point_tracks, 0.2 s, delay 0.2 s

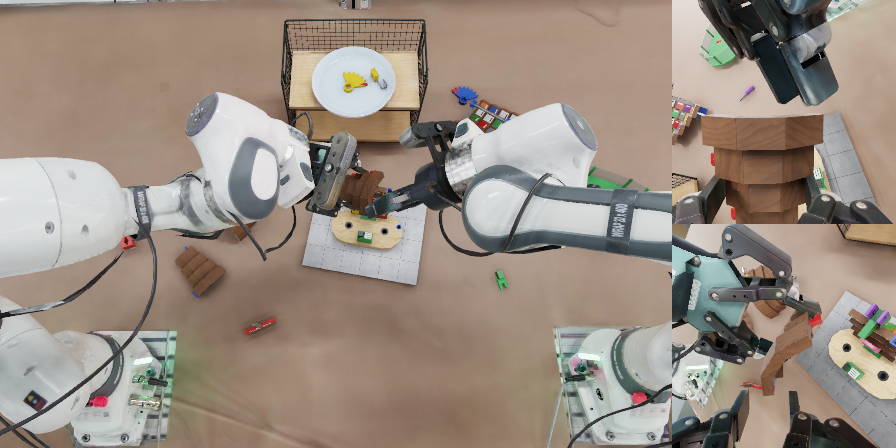R 79 -25 827, -60 26 76, 72 -23 65, 34. L 38 -65 892, 65 24 73, -33 94 -1, 62. Camera 1065, -3 -32 -95
0: (432.5, 188.2, 0.736)
1: (370.4, 213.3, 0.809)
2: (390.8, 206.9, 0.844)
10: (312.6, 169.5, 0.805)
11: (348.6, 210.4, 0.891)
12: (363.0, 169.5, 0.892)

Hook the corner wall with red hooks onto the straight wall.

0: (420.8, 186.7, 0.745)
1: (360.6, 212.0, 0.818)
2: (381.3, 205.6, 0.854)
10: (312.6, 169.5, 0.805)
11: (352.1, 200.4, 0.891)
12: (359.5, 179.4, 0.892)
